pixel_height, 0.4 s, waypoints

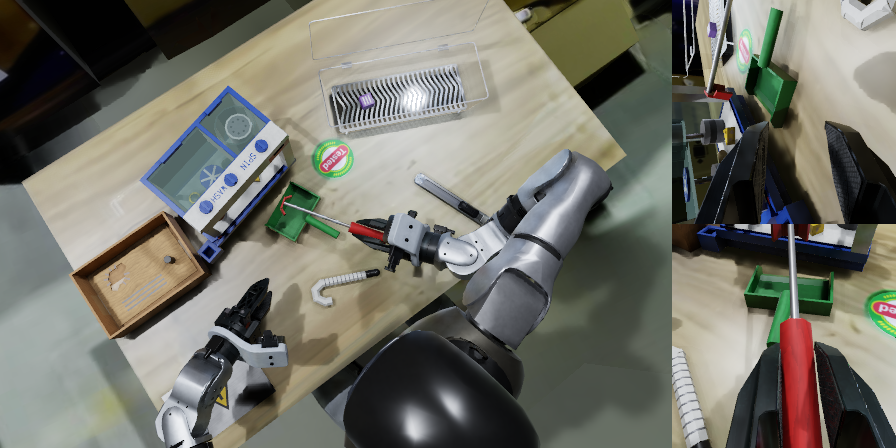R 40 776 114, -89 35 30, 32 1 95, 17. L -108 769 14, 44 51 74, 0 83 -56, 30. Camera 835, 0 99 16, 100 0 0

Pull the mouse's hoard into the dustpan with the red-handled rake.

R361228059500500501483 L250298086513479468502
